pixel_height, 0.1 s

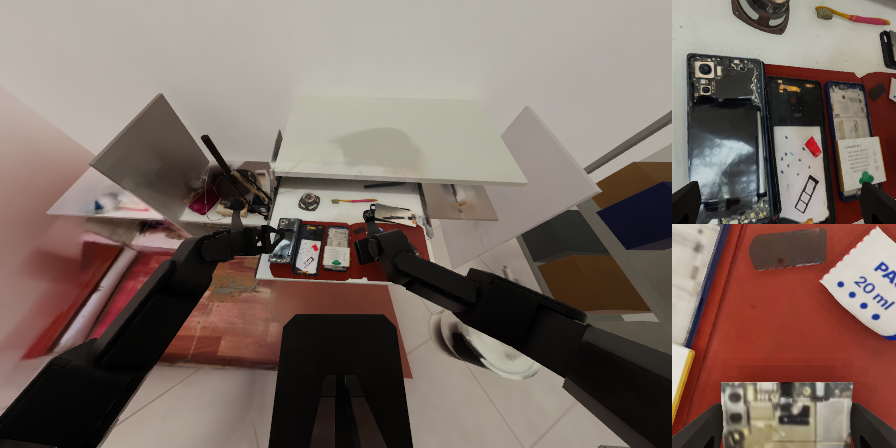R 108 554 224, -9 95 30, 96 0 28, 66. L -181 467 229, 48 70 52, 87 -47 -17, 83. Base. Camera 593, 0 87 50, 100 0 0

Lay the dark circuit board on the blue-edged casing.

R360244049502510502459 L270236125500500500501 B500500500
